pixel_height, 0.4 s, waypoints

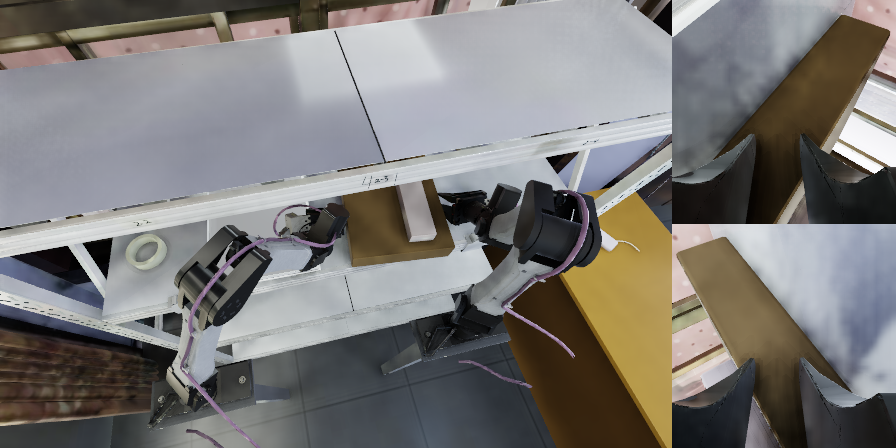R 317 771 507, -26 53 81, 6 85 -53, 33. L 9 773 465, 5 55 83, -5 -83 56, 32. Camera 813, 0 88 48, 100 0 0

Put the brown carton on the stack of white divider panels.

R434202050500490506501 L349211056501506494501
